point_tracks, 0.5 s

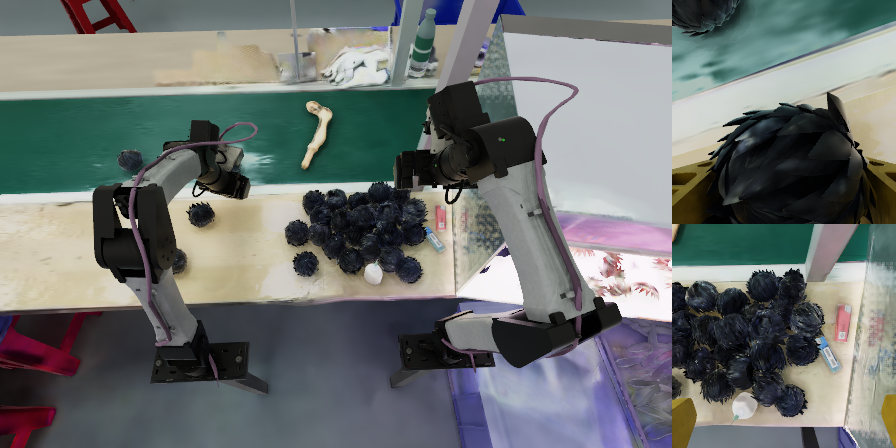R 182 -93 677, -3 0 100, 100 -4 3, 94. L -285 -95 953, 8 17 98, 97 23 -12, 63. Camera 865, 0 -49 -87
0: (453.6, 164.7, 0.557)
1: (401.2, 176.4, 0.675)
2: (460.1, 174.4, 0.678)
10: (211.8, 175.0, 0.835)
11: (245.1, 192.1, 0.948)
12: (216.5, 185.5, 0.958)

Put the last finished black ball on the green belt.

0: (453.6, 164.8, 0.557)
1: (401.2, 176.4, 0.675)
2: (460.2, 174.4, 0.678)
10: (238.2, 155.8, 0.864)
11: (259.9, 165.5, 0.986)
12: (236.6, 165.8, 0.983)
